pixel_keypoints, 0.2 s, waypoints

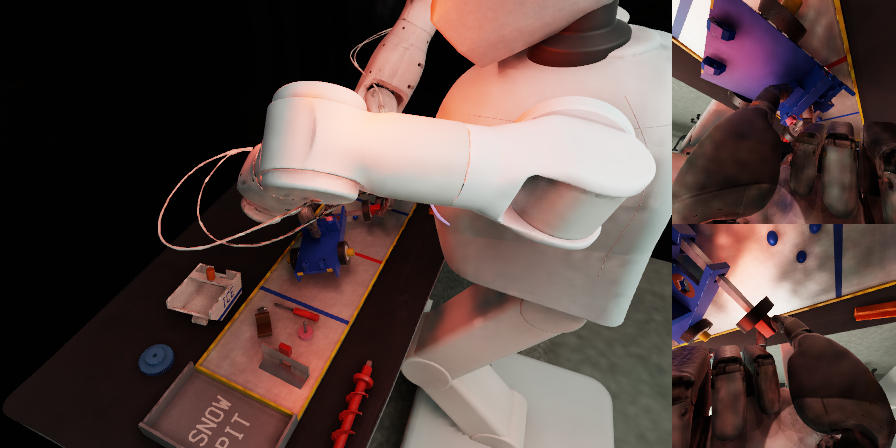R 96 -34 1029, -13 83 54, 13 -53 84, 15, tips -48 -82 194, -47 -106 196, -28 -77 96, -8 -81 90, 9 -89 81. L -37 6 987, 2 68 74, 24 -72 65, 25, tips -52 76 194, -50 110 195, -29 79 95, -10 81 92, 9 87 82. Camera 765, 0 -73 -68

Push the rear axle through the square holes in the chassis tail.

R552406500542480506541474494t500500500i500500500 L480444500485499492482509508t500500500r500500500
